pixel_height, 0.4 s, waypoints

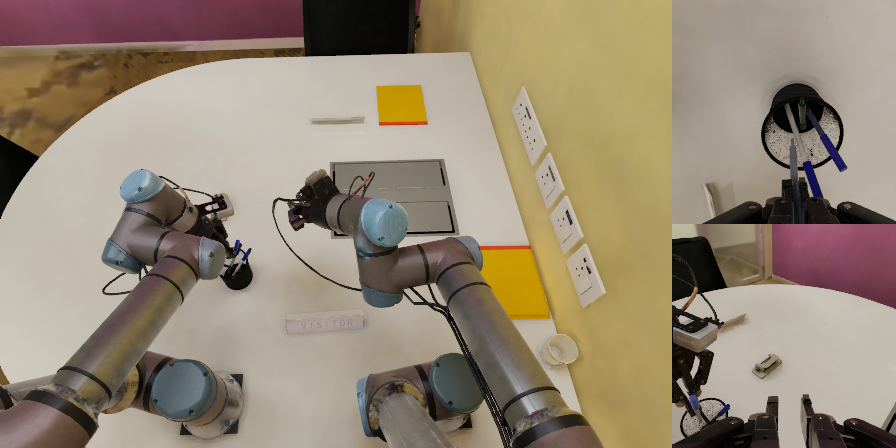R -103 748 520, -58 60 55, 69 0 72, 20. L -291 908 479, 35 94 1, -3 0 100, 6. Camera 1080, -2 85 53, 100 2 0

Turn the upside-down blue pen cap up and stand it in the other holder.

R297203332500500500501 L227265099500481503494
